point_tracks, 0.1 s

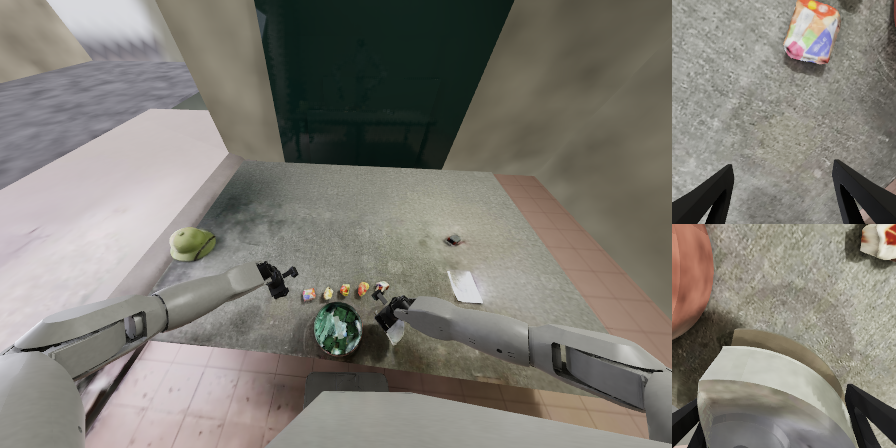R 228 415 852, -8 54 84, 79 -48 39, 86. L -256 308 894, 13 58 80, 51 66 -56, 66. Base. Camera 1047, 0 -63 -77
0: (395.2, 311.4, 0.752)
1: (378.1, 323.5, 0.832)
2: (394.1, 307.8, 0.873)
10: (272.2, 280.0, 0.797)
11: (285.5, 296.6, 0.870)
12: (279.2, 281.2, 0.918)
base: (0.000, 0.000, 0.000)

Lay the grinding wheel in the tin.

0: (388.6, 310.9, 0.752)
1: (375.3, 319.9, 0.840)
2: (385.4, 310.2, 0.865)
10: (272.2, 280.0, 0.797)
11: (285.5, 296.7, 0.869)
12: (279.1, 281.1, 0.918)
